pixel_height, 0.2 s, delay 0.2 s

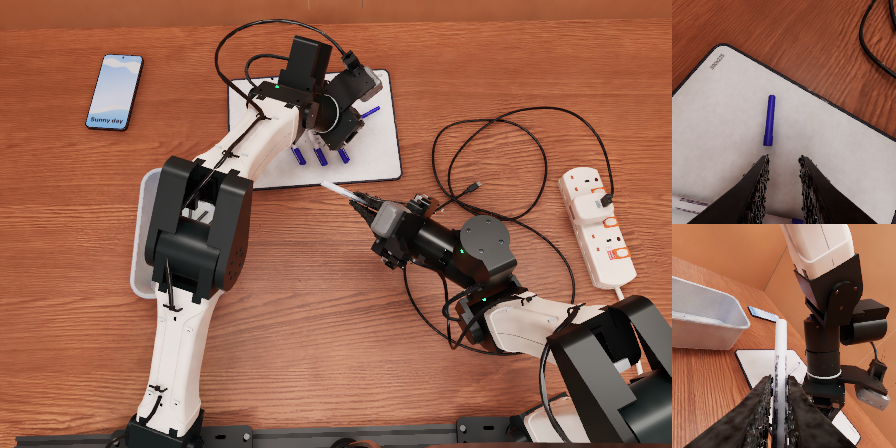R 33 733 310, -82 6 57, 46 -52 72, 8. L 30 864 518, 54 77 35, 56 -2 -83, 19. Camera 905, 0 93 35, 100 0 0

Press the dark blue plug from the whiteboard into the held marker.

R362202173499500501492 L351119040500498501501
